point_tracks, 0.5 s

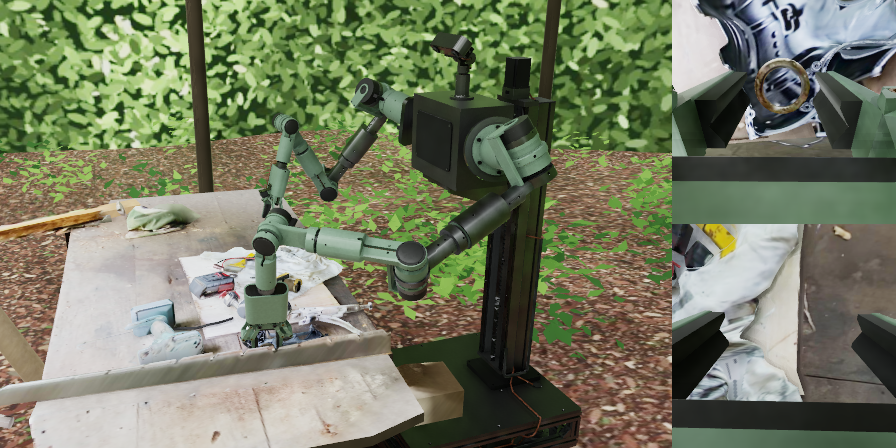R -228 -6 2310, -24 94 22, -37 -30 88, 75. L -167 294 1657, -6 76 65, 99 -6 16, 44. Camera 888, 0 -94 -34
0: (276.3, 188.2, 2.283)
1: (272.4, 226.5, 2.268)
2: (264.5, 218.1, 2.352)
10: (266.5, 311.7, 1.580)
11: (280.1, 344.2, 1.662)
12: (253.7, 346.5, 1.652)

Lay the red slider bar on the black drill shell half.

0: (274.7, 192.0, 2.209)
1: (272.2, 231.2, 2.194)
2: (260.4, 223.9, 2.263)
10: (280.6, 293.8, 1.560)
11: (291.4, 327.2, 1.646)
12: (262.6, 331.5, 1.624)
